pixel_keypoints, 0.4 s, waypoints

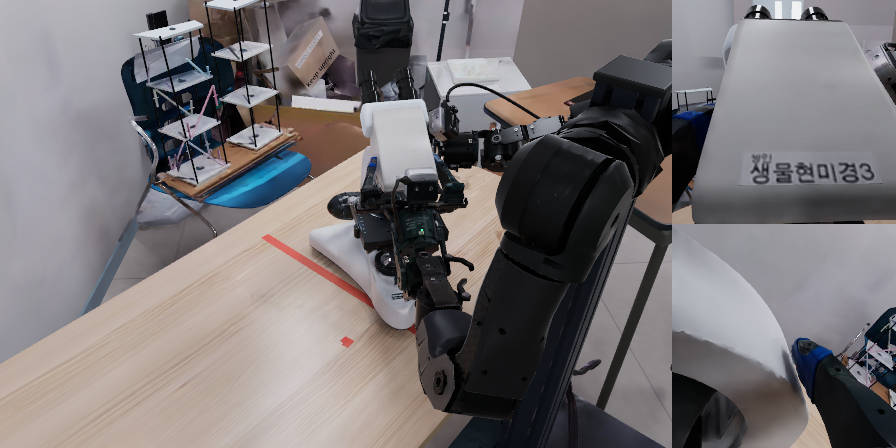R 88 -128 1025, -99 -1 13, 7 -89 45, 34. L 104 -99 897, -9 -88 47, 100 -6 7, 84. Camera 768, 0 -79 -61

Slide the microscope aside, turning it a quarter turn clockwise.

R635399464562403464564376457 L574502490602397482543396495
